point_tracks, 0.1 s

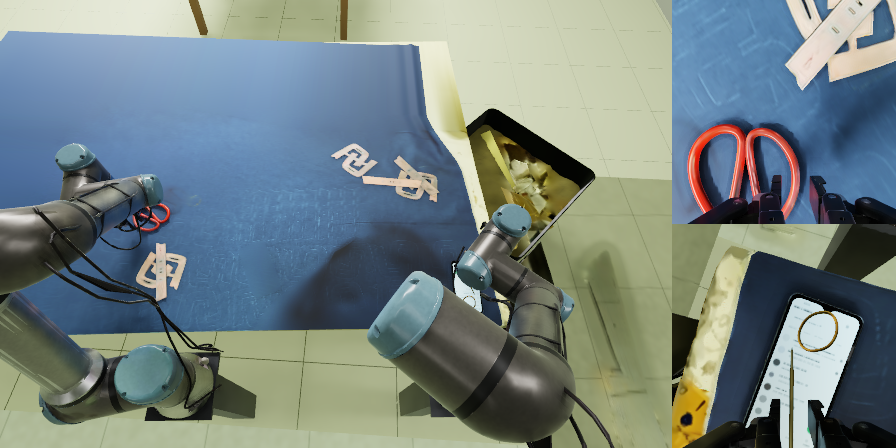R 378 141 1082, 0 49 87, -96 25 -13, 26. L -617 -8 1173, 0 49 87, -59 71 -39, 26. Camera 1059, 0 -49 -87
0: (483.9, 256.4, 0.977)
1: (477.1, 271.8, 1.085)
2: (462.3, 276.1, 1.079)
10: (114.5, 200.3, 1.068)
11: (128.1, 226.9, 1.163)
12: (140.2, 216.2, 1.182)

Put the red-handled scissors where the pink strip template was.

0: (484.5, 255.6, 0.975)
1: (477.7, 271.1, 1.083)
2: (462.8, 275.4, 1.077)
10: (114.5, 200.4, 1.068)
11: (128.2, 226.9, 1.164)
12: (140.1, 216.4, 1.182)
